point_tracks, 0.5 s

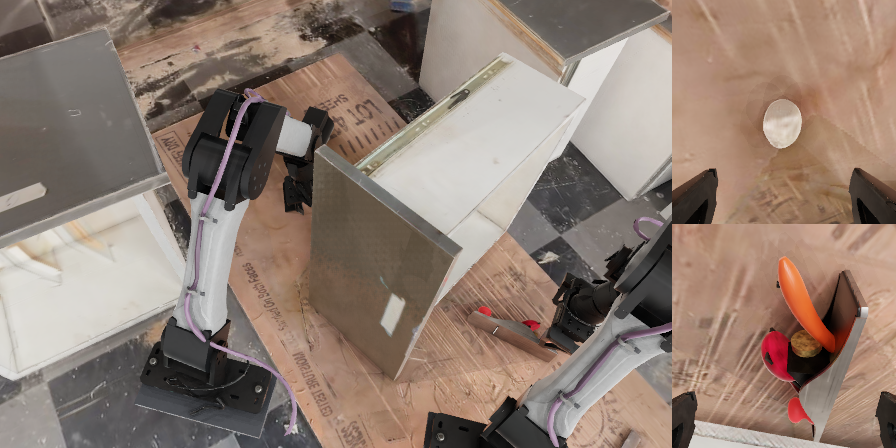R 404 183 951, -26 40 88, -48 74 -48, 90. L -38 -37 1085, 16 46 88, 98 -18 -8, 67. Camera 991, 0 -52 -86
0: (597.8, 304.8, 0.845)
1: (559.8, 298.2, 0.977)
2: (543.9, 346.9, 0.924)
10: (306.6, 176.5, 0.980)
11: (338.4, 203.1, 1.082)
12: (298.4, 210.5, 1.089)

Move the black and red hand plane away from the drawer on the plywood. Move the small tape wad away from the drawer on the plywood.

0: (584.7, 312.9, 0.870)
1: (548.0, 307.5, 1.001)
2: (531.6, 353.9, 0.945)
10: (310.5, 185.4, 1.007)
11: (338.0, 211.9, 1.109)
12: (303.2, 217.8, 1.115)
